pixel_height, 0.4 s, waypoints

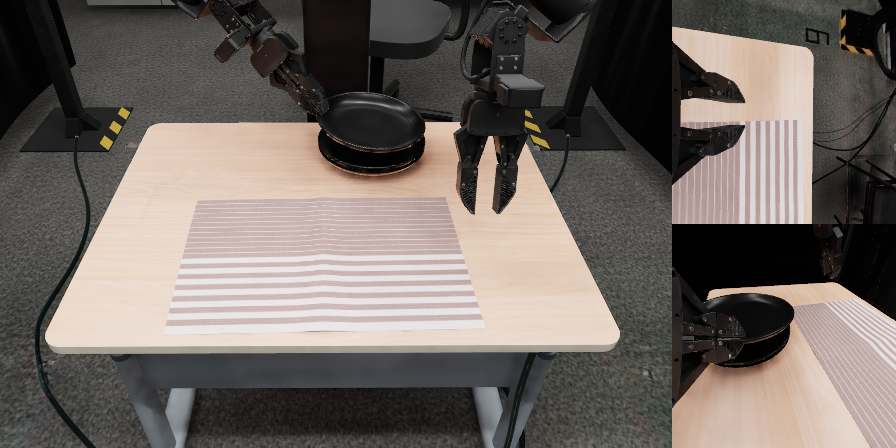R -35 514 943, 65 68 -33, -67 72 16, 4. L 219 504 636, 1 94 -35, -100 0 -2, 34. Camera 607, 0 65 76, 100 0 0

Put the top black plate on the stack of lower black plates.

R320117076500499500496 L484205103500500500499
